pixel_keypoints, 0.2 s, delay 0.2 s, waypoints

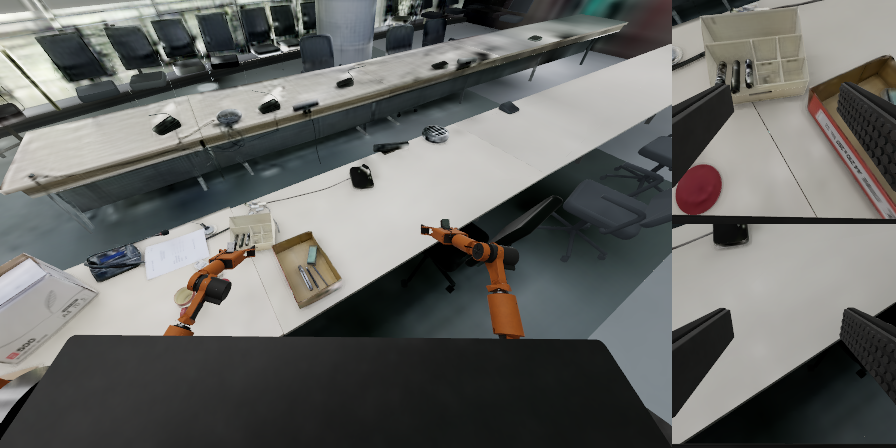R 398 13 936, 0 -20 98, 100 4 1, 73. L -381 99 937, 2 -18 98, 100 -2 -2, 72. Base. Camera 1043, 0 -61 -79

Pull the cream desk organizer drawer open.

R608515500 L396549500 B529491466
